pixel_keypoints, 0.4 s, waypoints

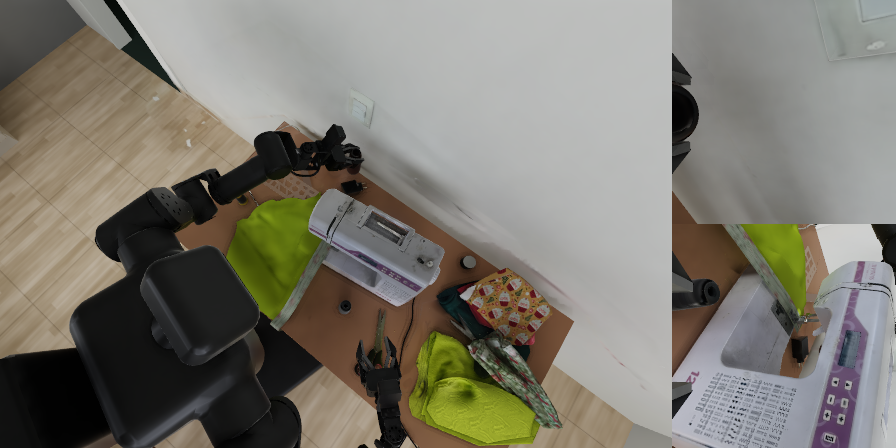R 101 316 822, -11 -72 69, 99 -12 4, 59. L 71 -229 1042, 82 -13 56, 33 90 -27, 38. Camera 1080, 0 -29 -96

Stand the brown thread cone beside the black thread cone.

R547751500522680500554674500 L447421441485434435483416433
